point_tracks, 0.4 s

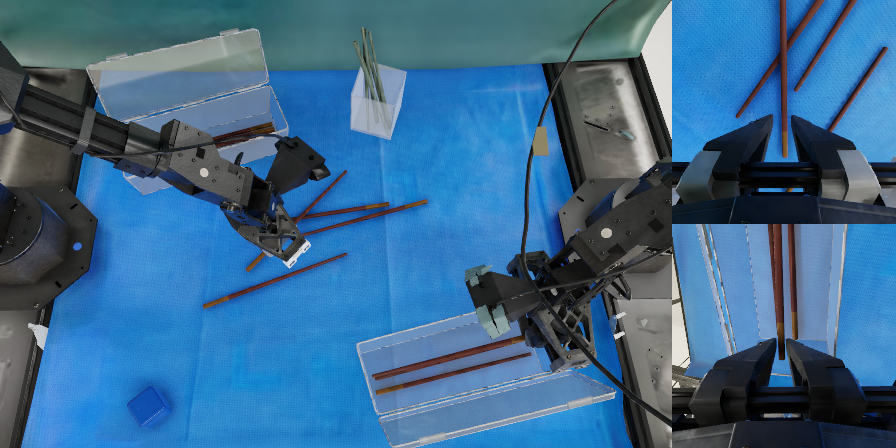R 266 153 728, -5 59 81, -19 -80 57, 5. L -101 19 832, 10 29 95, 74 62 -26, 17. Camera 798, 1 -42 -91
0: (563.2, 292.7, 0.632)
1: (532.0, 343.1, 0.721)
2: (524.7, 326.4, 0.736)
10: (253.3, 212.5, 0.717)
11: (280.3, 243.5, 0.827)
12: (263.7, 228.6, 0.837)

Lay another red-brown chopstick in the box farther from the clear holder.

0: (554.0, 300.4, 0.658)
1: (529.7, 350.8, 0.746)
2: (518.7, 324.8, 0.768)
10: (253.9, 211.3, 0.714)
11: (281.8, 242.6, 0.823)
12: (264.9, 227.4, 0.834)
